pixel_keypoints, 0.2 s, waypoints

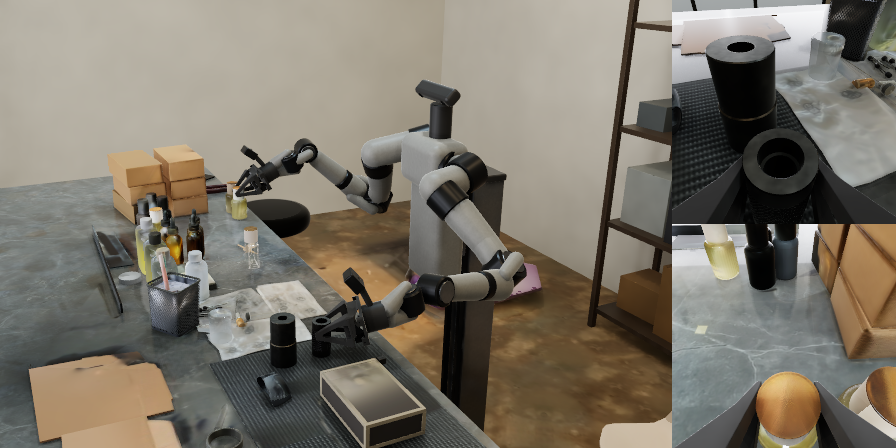R -299 -98 2235, -83 54 -16, -37 -32 87, 33. L -30 213 1471, -97 25 3, -6 -34 94, 38. Base. Camera 758, 0 -94 -34

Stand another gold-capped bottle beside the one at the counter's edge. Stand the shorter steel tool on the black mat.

R435422501406459497399448505 L544640498485648507486678490 B500500500
